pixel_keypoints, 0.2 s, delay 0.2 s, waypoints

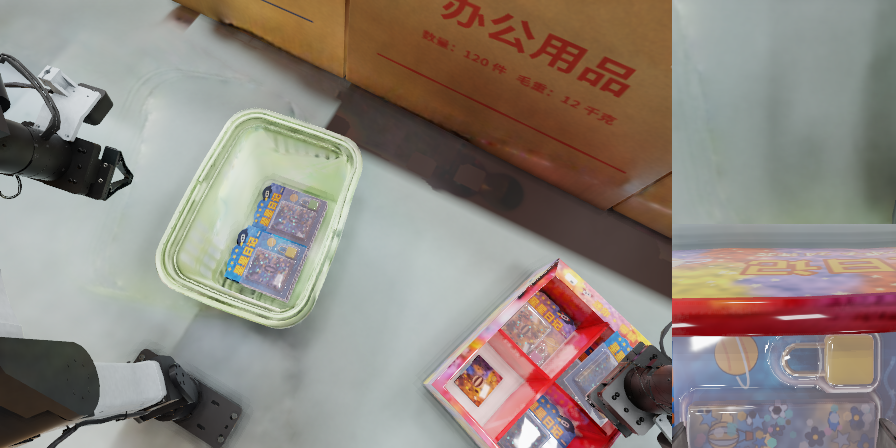R 409 243 641, 6 33 94, -77 61 -16, 67. L -335 -78 606, 11 3 99, 95 30 -12, 82. Camera 783, 0 -34 -94

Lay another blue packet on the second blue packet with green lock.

R810726544778720530749773518 L195393500298434499232401501
